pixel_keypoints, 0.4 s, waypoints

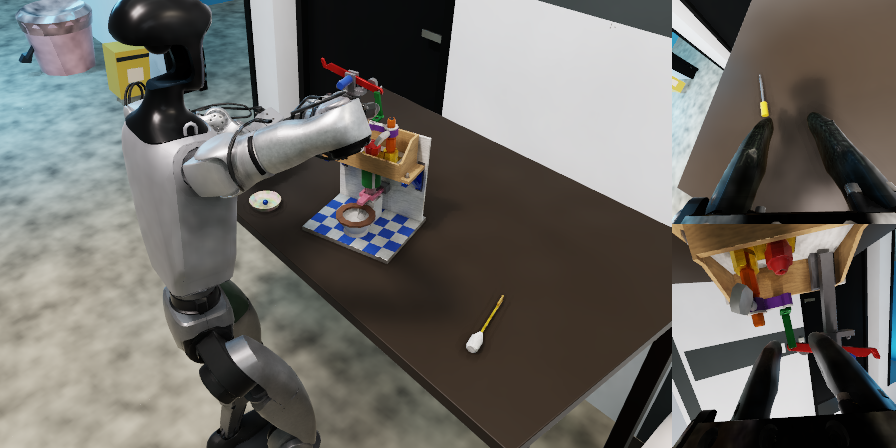R 53 -220 1119, 49 -25 83, -86 -33 40, 30. L -160 -171 1433, 31 13 94, 76 56 -33, 37. Camera 783, 0 -80 -60

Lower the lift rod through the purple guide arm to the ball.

R497335500539330501518320499 L402358529430391527413383525
